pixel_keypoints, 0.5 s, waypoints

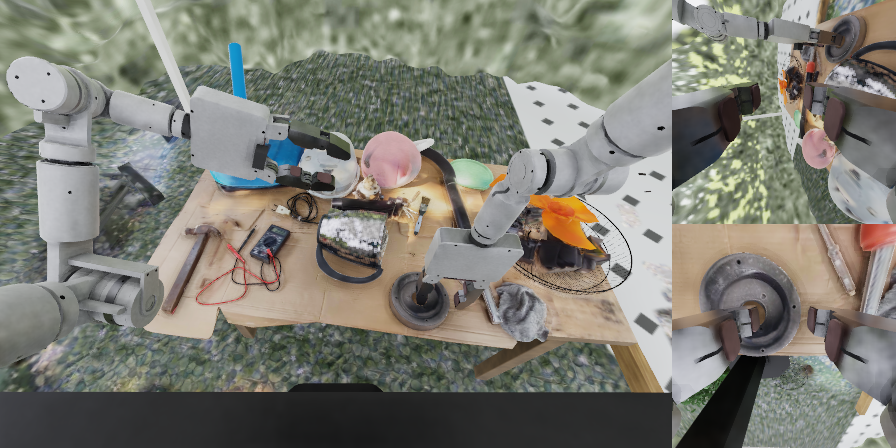R 273 200 767, 1 62 79, 99 12 -10, 86. L 3 -117 611, 94 21 27, -34 58 74, 79. Base. Head 0 52. Camera 1461, 0 -62 -79

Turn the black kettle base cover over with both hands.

R617581500581608500625617499 L445394500494442504511388496 B500500500
